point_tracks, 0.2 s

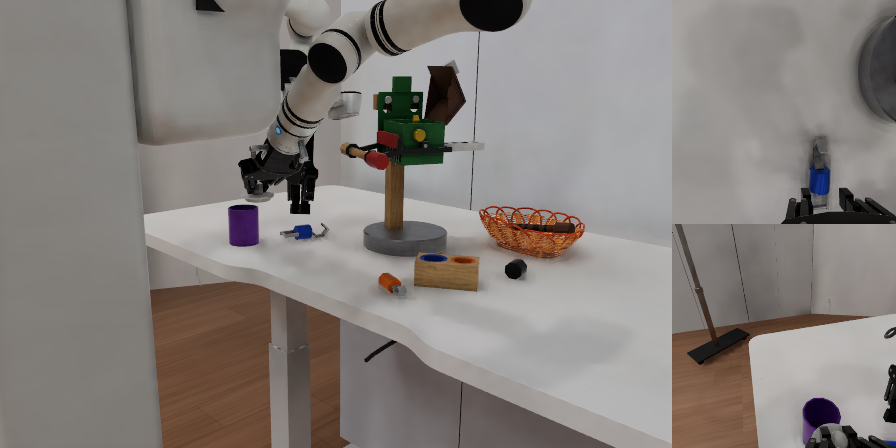R -125 -62 980, -40 44 80, 86 -12 50, 17. L -63 -32 1076, -4 100 2, 45 4 -89, 34. Camera 282, 0 -97 -24
0: (282.9, 144.2, 0.883)
1: (247.1, 186.1, 0.970)
2: (268.3, 184.0, 0.989)
10: (302.5, 136.9, 1.073)
11: (306.3, 205.8, 1.052)
12: (294.1, 205.4, 1.100)

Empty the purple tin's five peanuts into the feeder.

0: (279.0, 144.2, 0.898)
1: (249.1, 185.5, 0.990)
2: (260.6, 184.4, 1.000)
10: (303.2, 137.2, 1.070)
11: (306.8, 206.3, 1.049)
12: (294.7, 205.9, 1.096)
